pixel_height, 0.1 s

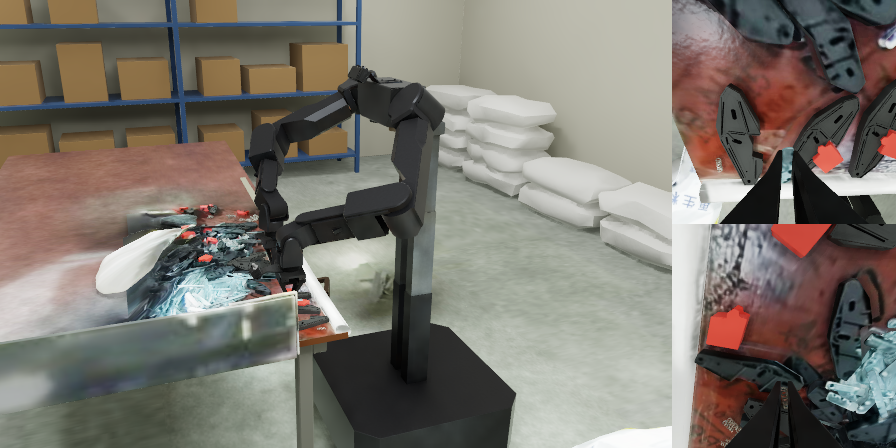R -191 729 1660, -4 100 -2, -80 -4 -59, 5. L -123 728 1424, -1 100 6, -29 -7 95, 8. Base. Camera 796, 0 34 94, 100 0 0

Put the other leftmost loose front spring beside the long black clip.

R274264063500501500496 L299302067497498498495 B500500499
